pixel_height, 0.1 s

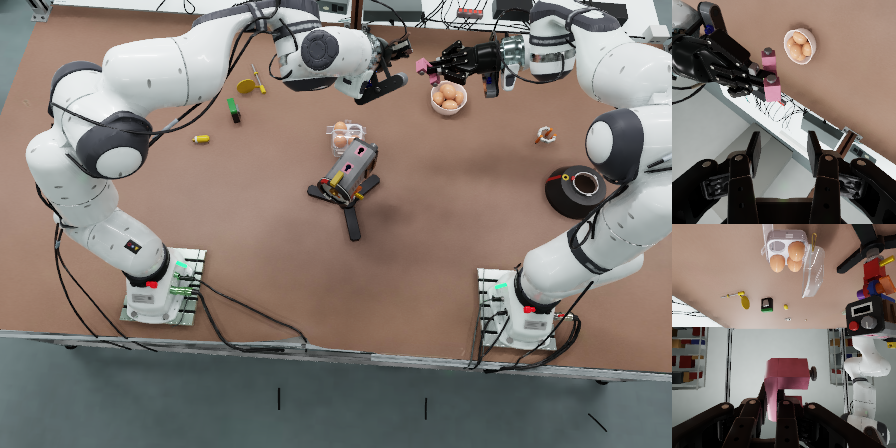R 264 936 808, -96 27 0, -1 -3 -100, 13. L 157 845 759, 52 66 54, -79 62 0, 46. Camera 1276, 1 93 36, 100 -1 0

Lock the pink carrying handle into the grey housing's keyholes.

R424067357493509507488 L396058431500500500499
